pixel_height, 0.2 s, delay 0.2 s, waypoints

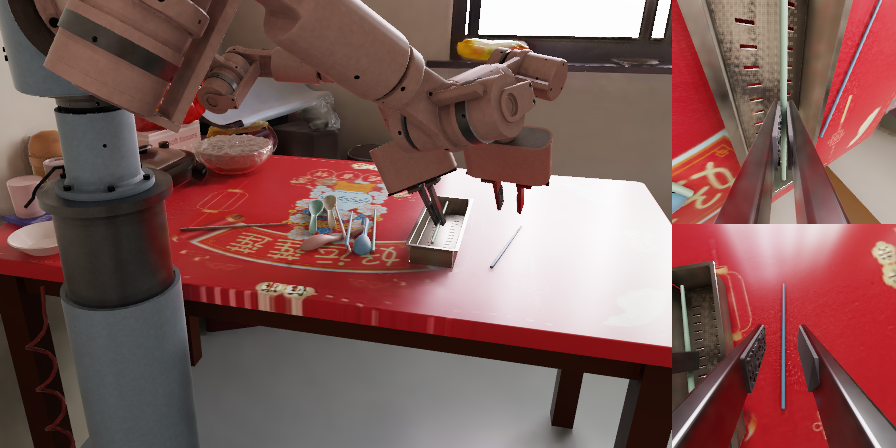R 335 398 1060, 27 85 45, 87 -2 -49, 30. L 209 449 1105, 41 88 -22, 85 -46 -26, 4. Camera 493, 0 38 92, 100 0 0

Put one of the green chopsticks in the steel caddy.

R510205093499500500501 L438227028500500501496
